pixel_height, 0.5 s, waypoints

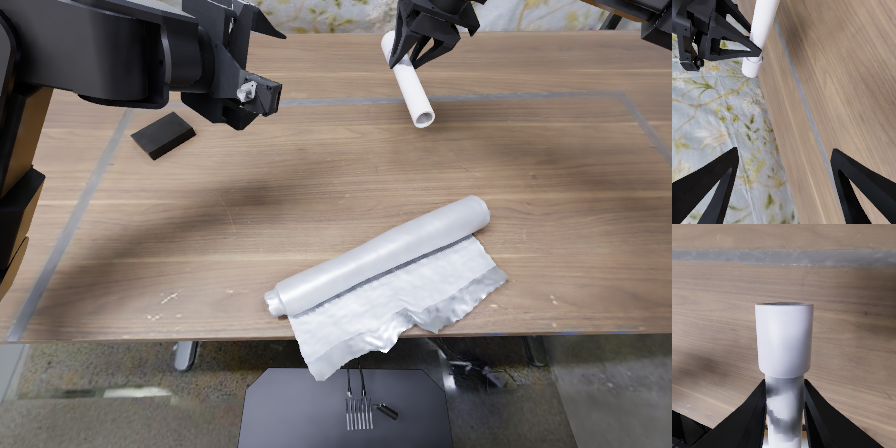R 98 259 428, -34 94 9, 94 33 12, 26. L -80 215 340, 59 50 63, -30 86 -41, 72. Base. Camera 412, 0 86 51, 100 0 0

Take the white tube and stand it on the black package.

R373054164500493506489 L301069204513514511492
